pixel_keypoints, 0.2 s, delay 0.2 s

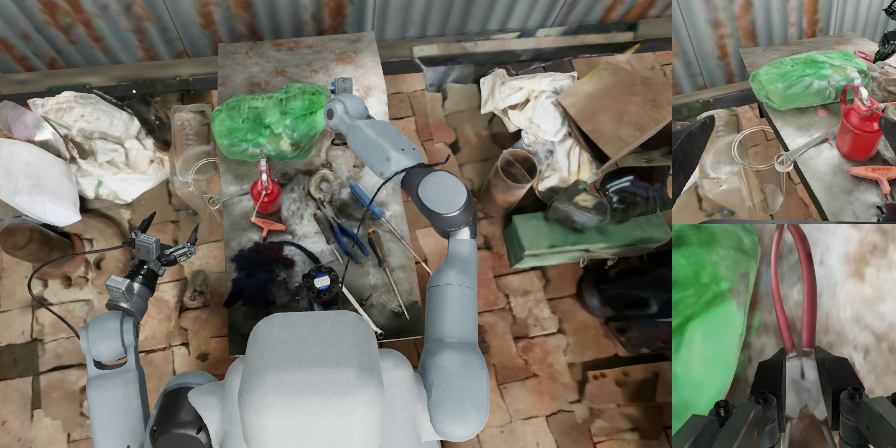R 16 -304 1428, -2 -17 98, 100 -3 2, 20. L -359 -14 1118, 25 -78 58, 96 26 -7, 101. Camera 1276, 0 -34 -94

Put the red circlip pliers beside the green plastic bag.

R508340511504342510511342510
